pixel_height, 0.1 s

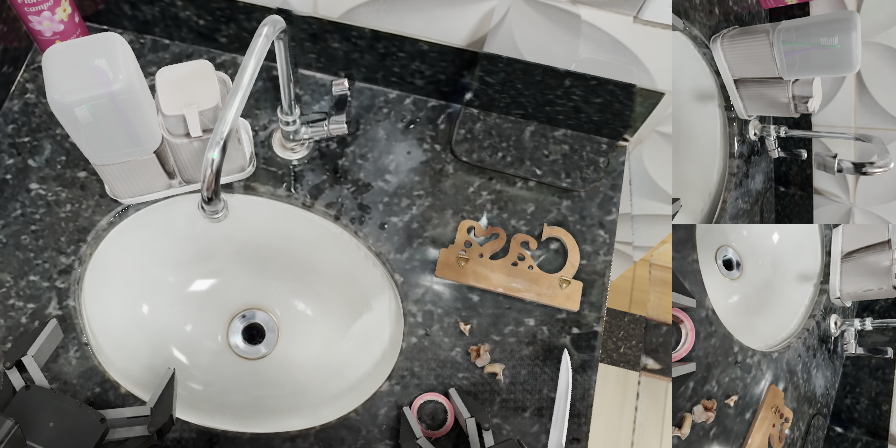R 94 729 87, -30 53 79, 93 0 36, 41. L -187 651 145, 37 28 89, 93 -2 -38, 107. Camera 750, 0 93 36, 100 0 0

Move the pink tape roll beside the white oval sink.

R434417019500500500487
